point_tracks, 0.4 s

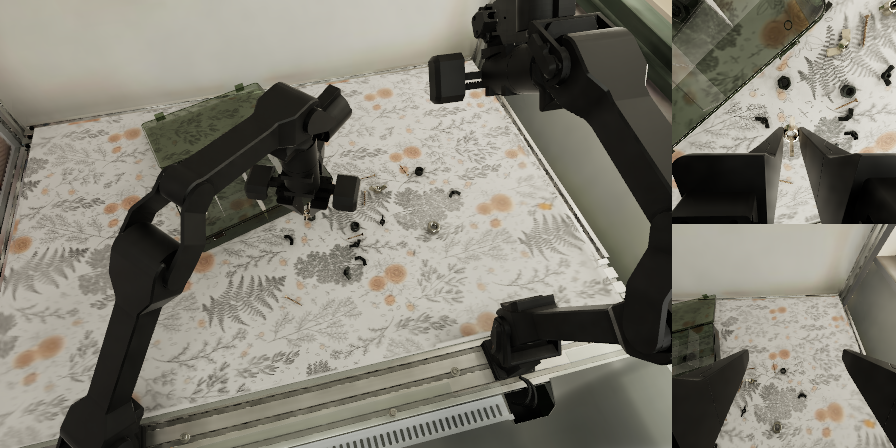R 208 -224 641, -15 -28 95, 98 -16 11, 86. L -54 -24 764, 1 52 86, 99 13 -10, 12. Camera 716, 0 -54 -84
0: (517.6, 71.1, 0.527)
1: (439.9, 80.4, 0.635)
2: (505.8, 72.0, 0.647)
10: (300.6, 169.1, 0.661)
11: (314.9, 212.0, 0.762)
12: (297.7, 209.7, 0.765)

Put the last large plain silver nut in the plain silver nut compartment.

0: (517.6, 71.2, 0.527)
1: (439.9, 80.3, 0.635)
2: (505.8, 72.0, 0.647)
10: (256.5, 146.0, 0.691)
11: (274.6, 186.2, 0.797)
12: (264.0, 187.7, 0.796)
